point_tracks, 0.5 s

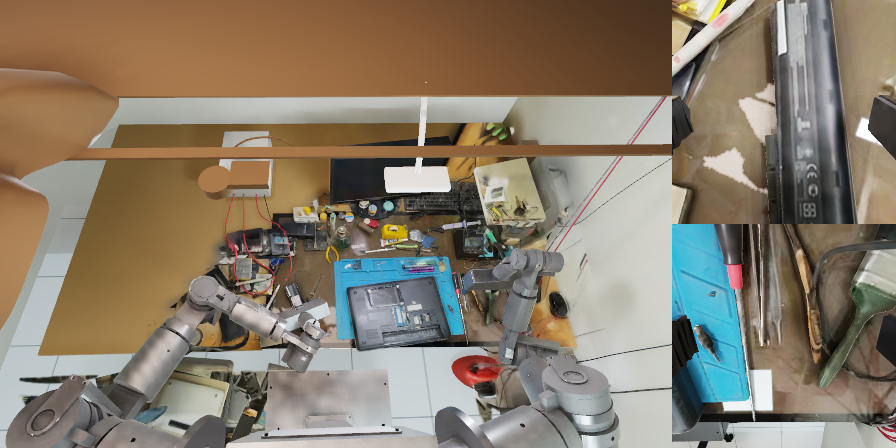R 504 237 1219, 0 47 88, 100 -3 2, 96. L -147 293 1227, -30 0 95, 91 -30 29, 96. Camera 1269, 2 -46 -89
0: (492.4, 279.9, 1.113)
1: (462.4, 291.7, 1.218)
2: (494.9, 290.5, 1.220)
10: (301.7, 314.7, 1.113)
11: (309.9, 300.4, 1.244)
12: (279.2, 312.2, 1.211)

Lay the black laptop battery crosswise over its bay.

10: (307.8, 321.2, 1.114)
11: (315.6, 302.0, 1.242)
12: (285.6, 316.2, 1.215)
